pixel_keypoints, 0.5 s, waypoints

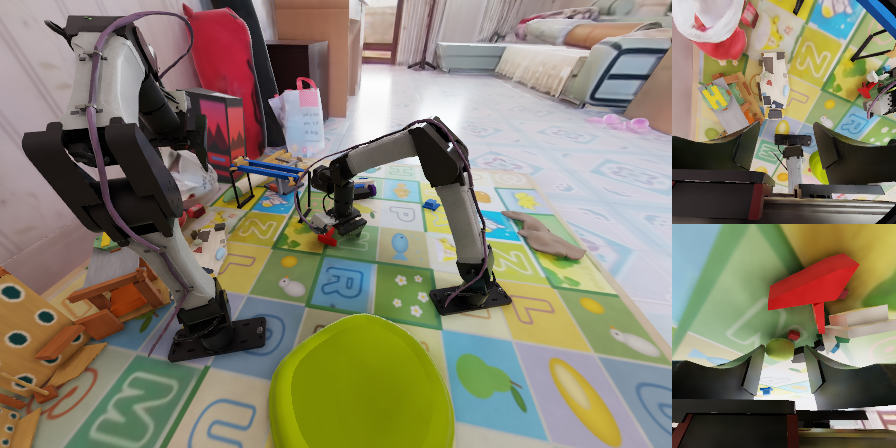R 48 19 811, -2 77 64, -63 -50 59, 62. L -352 -133 558, -10 41 91, 98 -12 16, 87. Camera 550, 0 -78 -63

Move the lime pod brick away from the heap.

R517466502523519503509503497 L319354500
